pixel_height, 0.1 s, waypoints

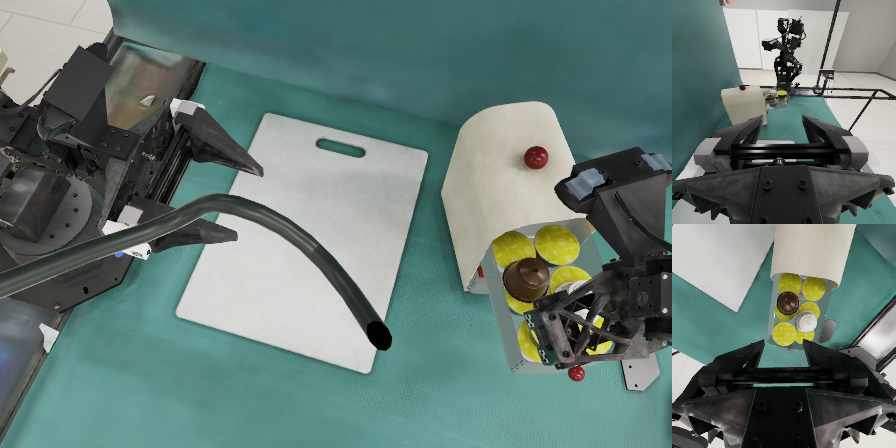R 229 512 161, -8 97 25, 95 0 31, 64. L -90 451 256, 96 10 -27, -27 -3 -96, 66. Camera 737, 0 89 45, 100 0 0

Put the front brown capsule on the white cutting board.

R571319213500500500501 L239199286
